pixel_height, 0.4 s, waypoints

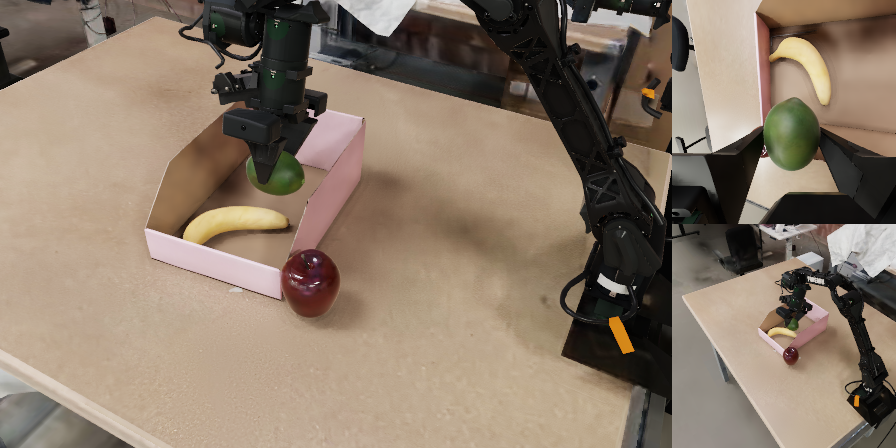R -65 465 674, -10 97 -23, 36 25 90, 57. Camera 610, 2 64 77, 100 -3 0

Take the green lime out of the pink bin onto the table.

R372126166500541500481
